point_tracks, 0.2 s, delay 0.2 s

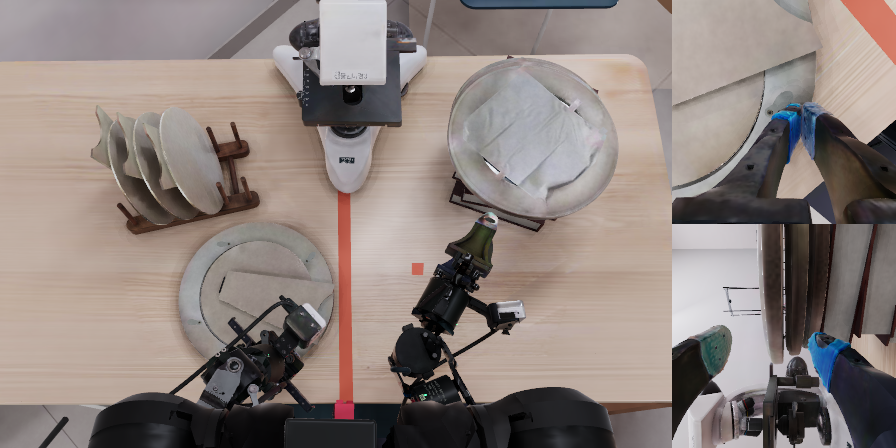R 202 4 883, 50 -82 28, 1 33 94, 51. L -66 197 958, 29 7 96, 69 67 -26, 0. Camera 998, -1 -34 -94
0: (444.4, 302.2, 0.849)
1: (490.2, 218.2, 0.850)
2: (479.4, 235.4, 0.917)
10: (258.5, 368.7, 0.843)
11: (295.6, 362.2, 0.955)
12: (286.5, 352.3, 0.960)

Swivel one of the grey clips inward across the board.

10: (259.8, 361.9, 0.847)
11: (297.4, 356.7, 0.959)
12: (288.2, 346.7, 0.964)
